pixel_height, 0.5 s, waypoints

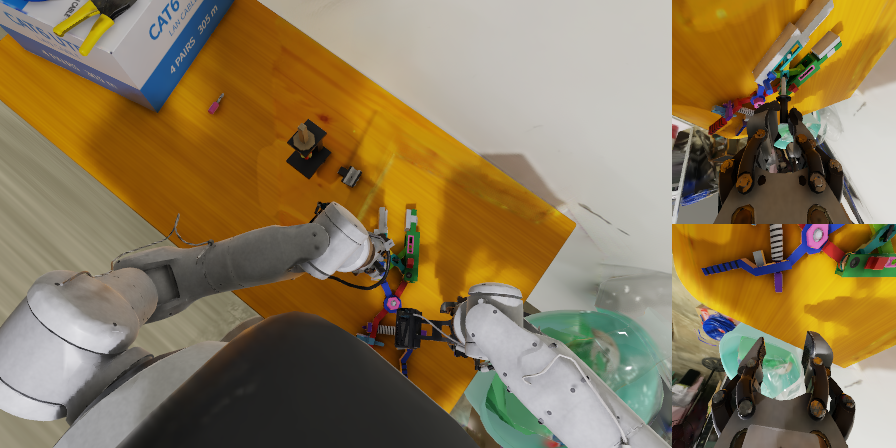R 225 902 26, 0 100 0, 9 0 100, 53. L 87 899 162, 39 92 7, 66 -33 67, 10. Camera 1039, 0 97 25, 100 0 0

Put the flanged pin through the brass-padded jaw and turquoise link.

R454327138500500500501 L407268114459505502490
